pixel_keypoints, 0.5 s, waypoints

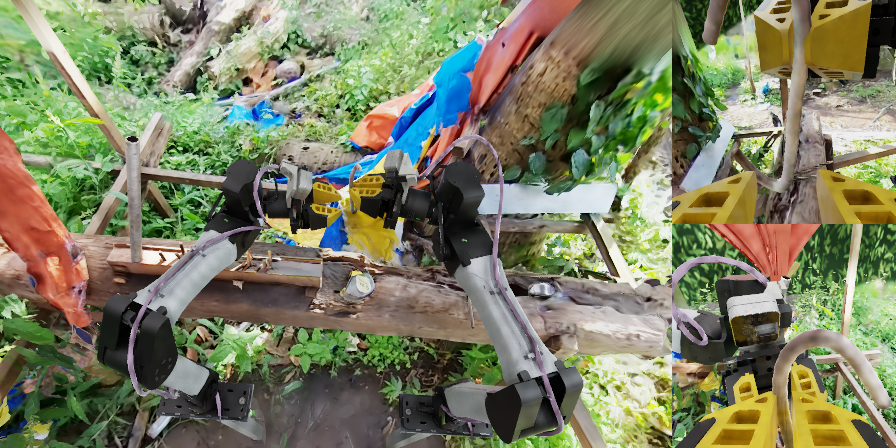R 37 -62 687, -96 -25 15, 29 -79 53, 7. L -1 -38 744, 100 1 1, 0 85 -53, 31. Camera 971, 2 -56 -83

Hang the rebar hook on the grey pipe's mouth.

R584473500519456502522443497 L452467472514481478513451471
